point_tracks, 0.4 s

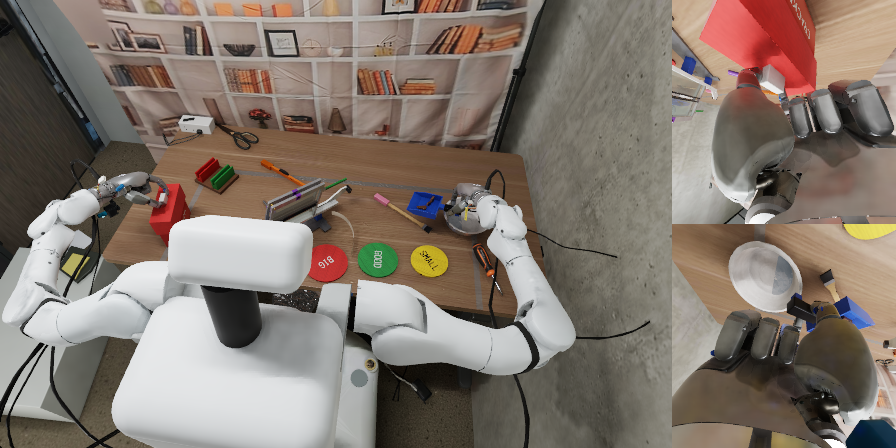R 372 -48 1257, -11 54 84, -44 72 -53, 18, tips -61 -152 229, -58 -179 229, -31 -148 132, -10 -150 128, 9 -157 121. L -551 -78 1253, 43 51 75, -9 -80 60, 32, tips -59 150 218, -60 195 219, -28 156 122, -8 158 118, 12 163 109. Camera 1106, 0 -61 -79
0: (466.2, 186.0, 1.157)
1: (453.3, 204.9, 1.267)
2: (449.9, 213.3, 1.247)
3: (-0.061, -0.152, 0.229)
4: (-0.058, -0.179, 0.229)
5: (-0.031, -0.148, 0.132)
6: (-0.010, -0.150, 0.128)
7: (0.009, -0.157, 0.121)
10: (133.7, 177.2, 1.164)
11: (165.5, 193.6, 1.269)
12: (162.7, 205.9, 1.238)
13: (-0.059, 0.150, 0.218)
14: (-0.060, 0.195, 0.219)
15: (-0.028, 0.156, 0.122)
16: (-0.008, 0.158, 0.118)
17: (0.012, 0.163, 0.109)

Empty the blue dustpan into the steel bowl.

0: (484.4, 184.3, 1.139)
1: (469.7, 205.8, 1.244)
2: (468.1, 210.3, 1.234)
10: (133.7, 177.3, 1.164)
11: (165.5, 193.3, 1.270)
12: (162.6, 206.3, 1.237)
13: (-0.060, 0.150, 0.218)
14: (-0.060, 0.194, 0.219)
